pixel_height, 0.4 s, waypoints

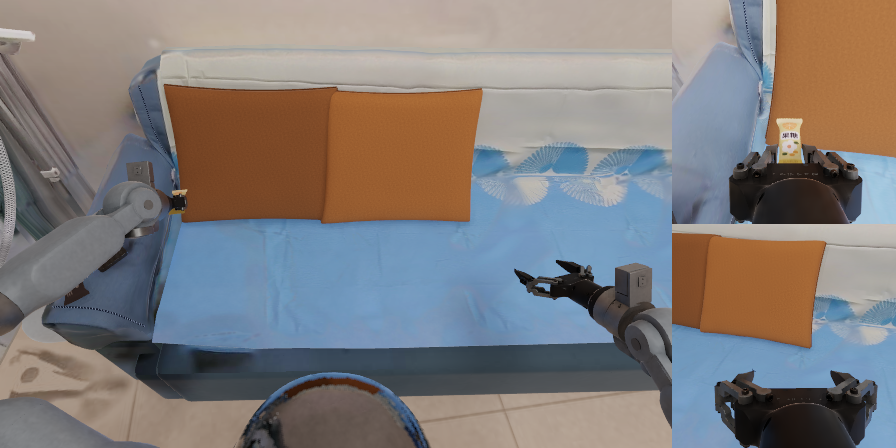R 452 728 445, -20 59 79, 97 0 25, 101. L -406 786 664, -10 74 66, 99 -1 16, 34. Camera 1020, 1 79 61, 100 -2 0

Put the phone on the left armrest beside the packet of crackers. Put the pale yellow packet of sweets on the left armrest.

R535266292500500500501 L120195227500488501466
